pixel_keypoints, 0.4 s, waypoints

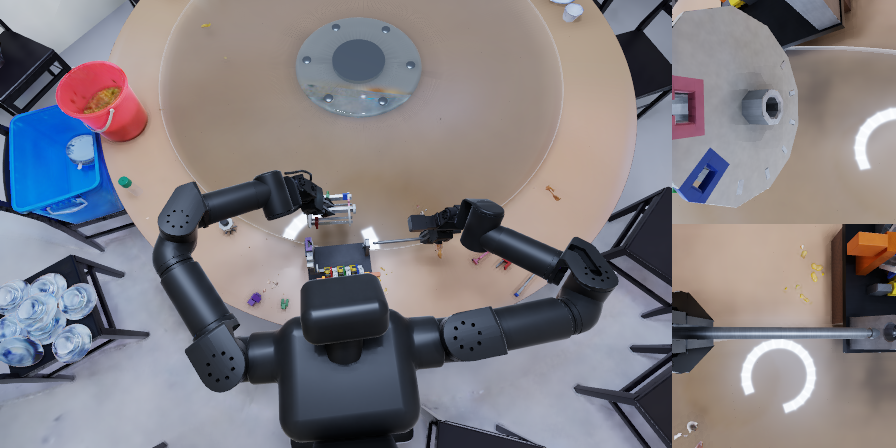R 300 47 1162, -23 34 91, -9 -94 33, 11. L -22 -48 1158, 55 29 79, -3 -93 36, 20. Camera 1258, -2 -33 -94

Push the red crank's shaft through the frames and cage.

R607503500589525502588516498 L484480444505493446507501452
